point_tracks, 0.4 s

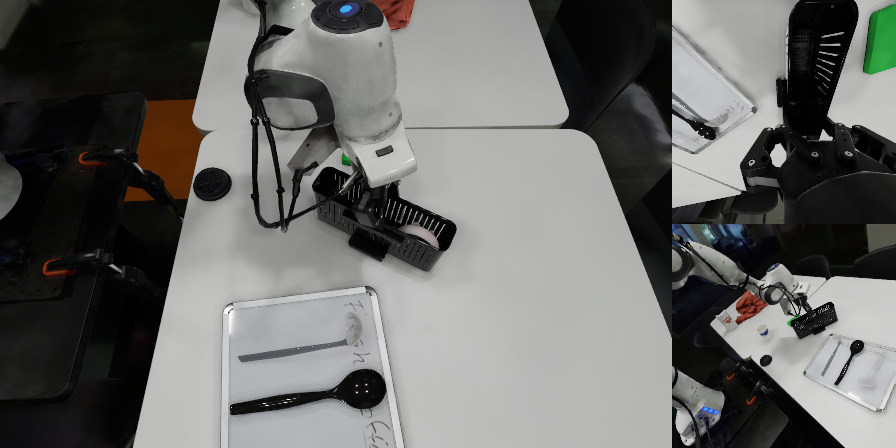R 87 -25 638, 22 54 81, 47 -79 39, 61. Camera 666, -1 -45 -89
0: (376.7, 164.0, 0.540)
1: (375.9, 228.3, 0.622)
2: (395.2, 192.4, 0.654)

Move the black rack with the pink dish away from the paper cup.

0: (397.0, 152.1, 0.514)
1: (398.4, 211.3, 0.604)
2: (408.0, 192.6, 0.620)
